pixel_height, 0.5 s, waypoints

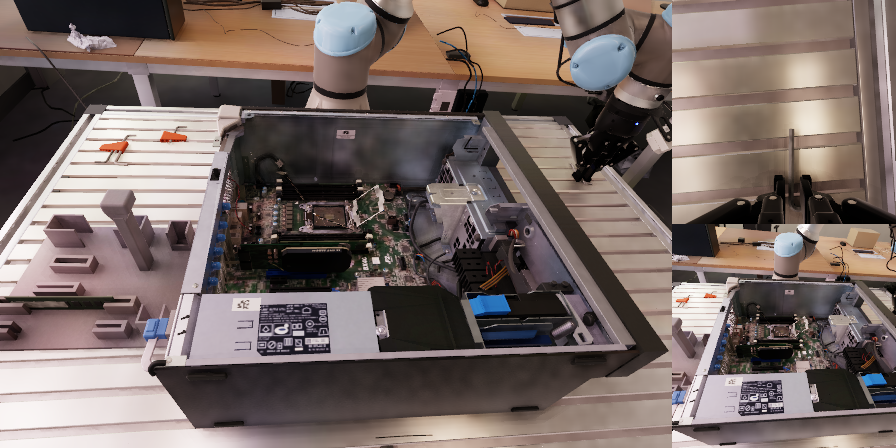R 565 471 628, 0 100 -1, 100 0 -1, 15. Camera 484, 5 73 69, 100 -7 0

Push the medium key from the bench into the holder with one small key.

R584174014500500500499
